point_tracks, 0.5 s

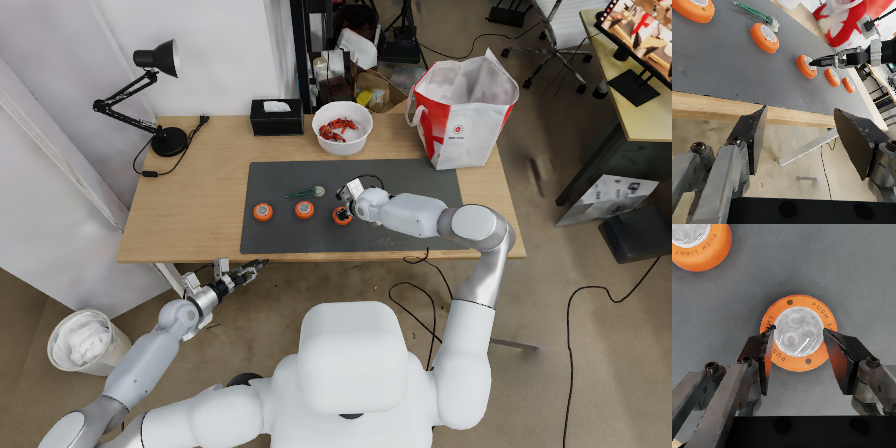R 25 -38 1444, -27 8 96, 84 -47 27, 40. L -232 116 1272, 62 -44 65, 68 -9 -72, 52. Camera 1262, -1 -51 -86
0: (353.6, 209.4, 1.329)
1: (336.0, 217.2, 1.436)
2: (350.2, 209.4, 1.453)
10: (230.6, 282.0, 1.194)
11: (267.8, 261.1, 1.245)
12: (254.9, 261.8, 1.298)

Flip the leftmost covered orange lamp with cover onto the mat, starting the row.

0: (353.7, 209.8, 1.333)
1: (334.0, 218.7, 1.438)
2: (352.2, 208.7, 1.459)
10: (230.6, 281.9, 1.194)
11: (267.8, 261.1, 1.246)
12: (254.9, 261.8, 1.298)
